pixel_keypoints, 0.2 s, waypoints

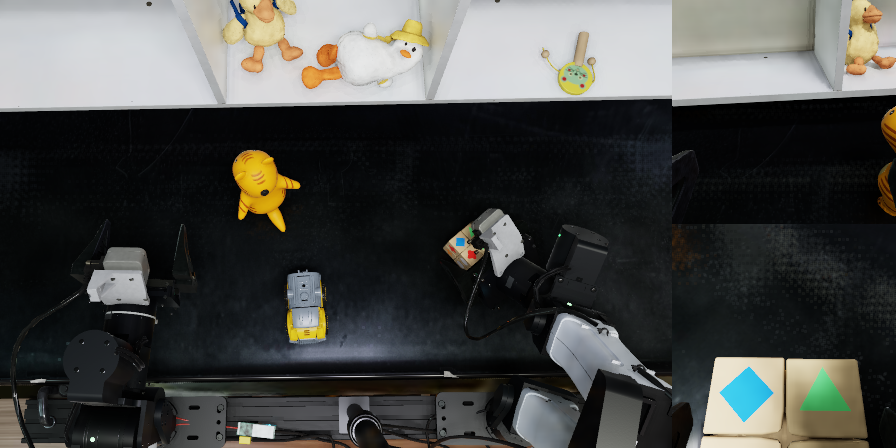R 201 35 897, -50 -40 77, 77 -61 18, 88. L -243 10 753, 4 -94 34, 100 6 5, 92. Camera 899, 1 -25 -97

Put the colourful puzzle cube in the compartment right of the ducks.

R691591500608565501654505499 L295653500354516500265508500
